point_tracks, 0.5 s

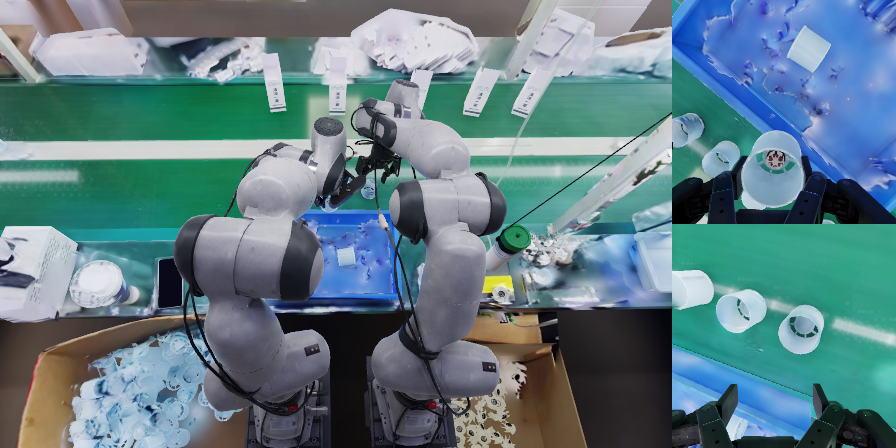R 121 -141 1310, -21 69 69, 93 -7 36, 76. L -21 -77 1212, -1 43 91, -76 59 -29, 56. Camera 1220, 1 -46 -89
0: (382.6, 152.6, 1.227)
1: (359.1, 182.5, 1.292)
2: (385.0, 181.4, 1.327)
10: (329.1, 178.7, 1.103)
11: (320.0, 206.2, 1.201)
12: (338.5, 192.3, 1.223)

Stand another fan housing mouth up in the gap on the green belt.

0: (384.7, 162.9, 1.202)
1: (358.9, 192.5, 1.261)
2: (381.9, 188.5, 1.311)
10: (311.4, 166.0, 1.137)
11: (309.3, 192.1, 1.237)
12: (316.6, 184.7, 1.250)
